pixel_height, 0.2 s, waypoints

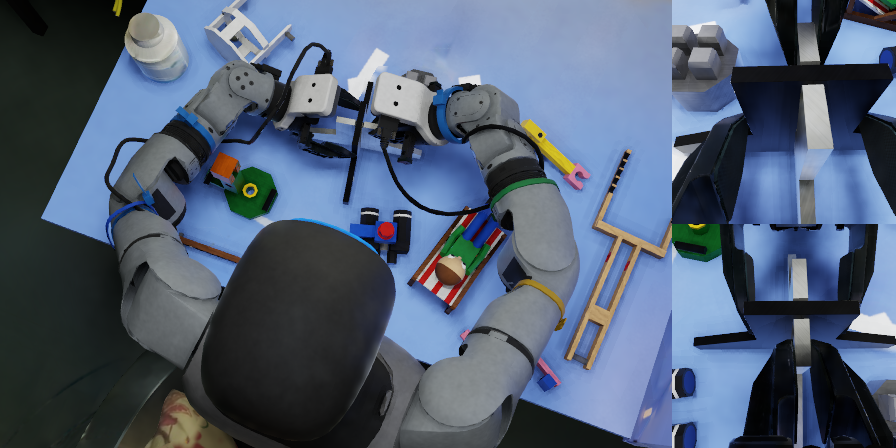R 53 927 332, -69 71 14, 20 -1 98, 8. L 22 953 339, 86 47 -18, -21 2 -98, 60. Camera 1008, 0 98 22, 100 0 0

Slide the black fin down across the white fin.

R377128081500500500492 L353131055500499501460
